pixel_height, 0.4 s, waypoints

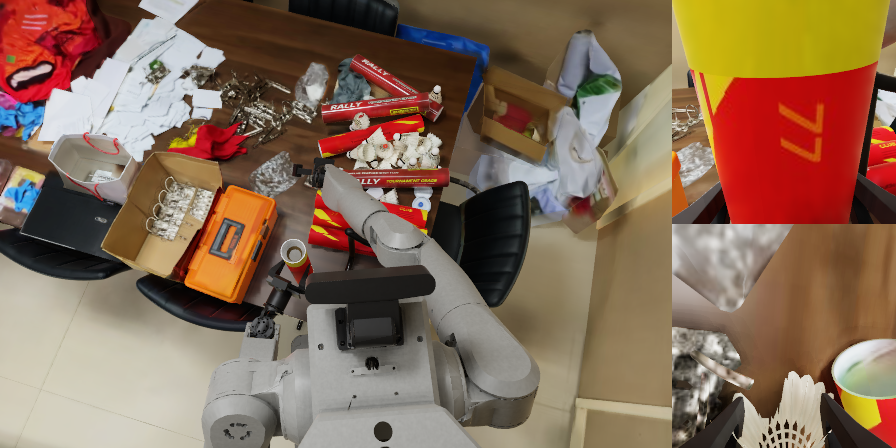R -65 1540 682, -14 84 52, 15 -50 85, 47. L -121 1326 294, 43 4 90, 90 0 -43, 67. Camera 1575, -1 95 30, 100 1 0

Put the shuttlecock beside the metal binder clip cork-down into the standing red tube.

R321169042500498501499 L297263249500500500493
